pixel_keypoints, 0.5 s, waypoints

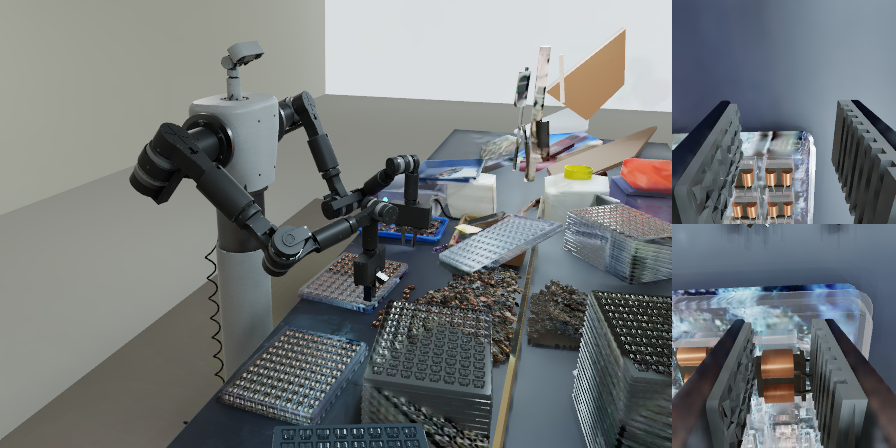R 102 216 1831, 1 94 35, -47 32 -82, 20. L 253 62 2114, -1 94 34, 89 16 -42, 33. Camera 874, 0 -94 -34

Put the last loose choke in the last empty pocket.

R534549498537598500530609495 L574478500578529501566525499
